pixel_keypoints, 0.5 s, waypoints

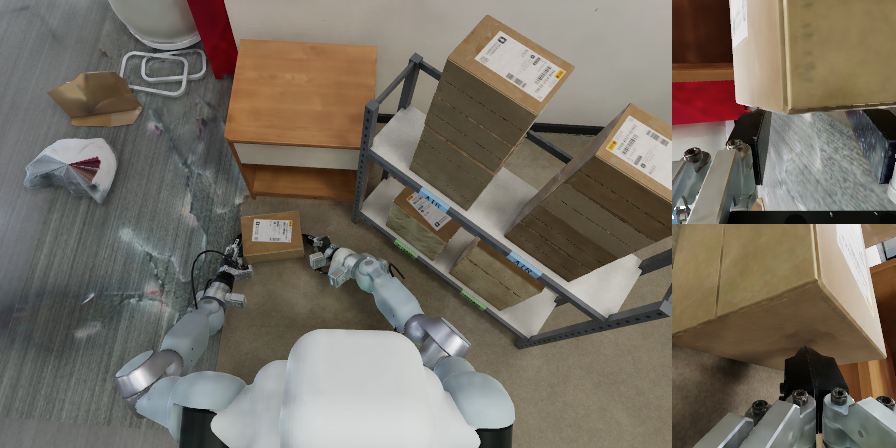R -108 39 1533, -72 -40 56, -6 -77 -64, 0. L -313 54 1526, 22 -75 62, 2 64 77, 47. Camera 1519, 1 -34 -94

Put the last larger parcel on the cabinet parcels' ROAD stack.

R492538481465518481465511481 L395564482410527480407512485
